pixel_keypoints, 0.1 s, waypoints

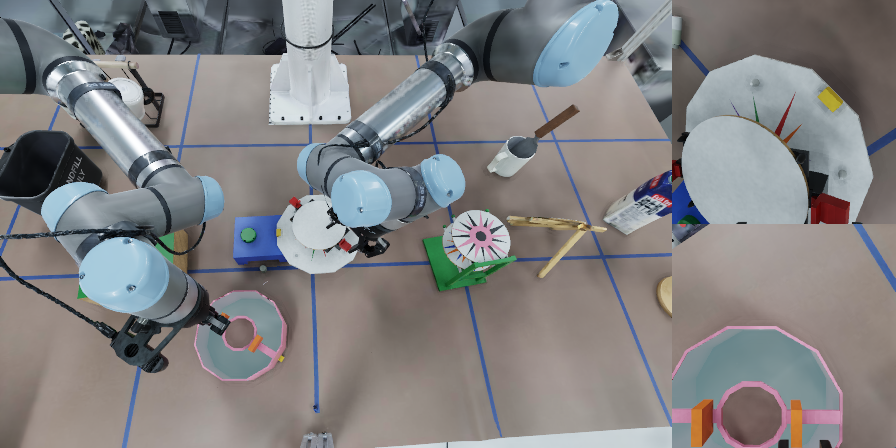R -247 180 633, -4 41 91, -87 -47 17, 24. L 12 30 735, -48 31 82, 66 74 10, 71. Camera 823, 4 -41 -91

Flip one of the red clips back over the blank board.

R351620500384648499364628501 L531501548516546543489501542
